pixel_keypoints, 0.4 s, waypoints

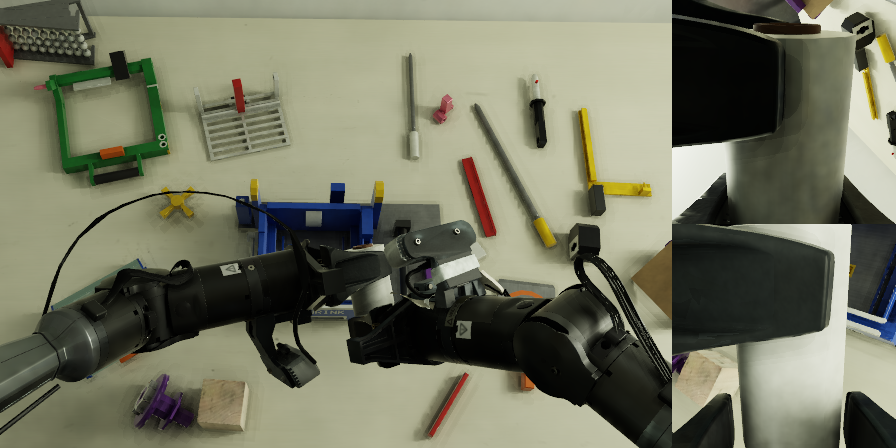R 43 95 673, -56 6 83, 81 -17 56, 49. L 31 41 679, 92 -16 36, -36 3 93, 40. Camera 849, 4 -42 -91

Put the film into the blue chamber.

R632662505519663507570640503 L414597502528560473535562528
